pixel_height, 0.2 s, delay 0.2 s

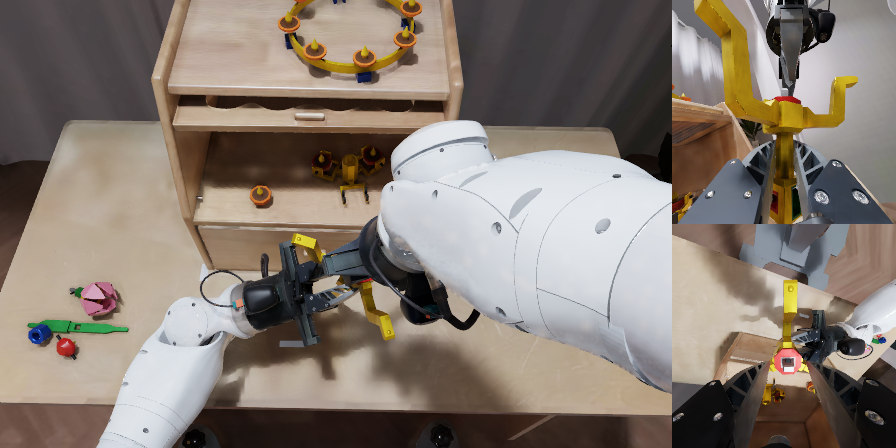R 39 568 284, -16 95 25, -95 -8 -29, 45. L 29 638 309, 90 -41 11, 25 29 -92, 18. Camera 861, 0 85 52, 100 0 0

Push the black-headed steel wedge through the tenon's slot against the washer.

R405274307504496501499 L358274222500498500482
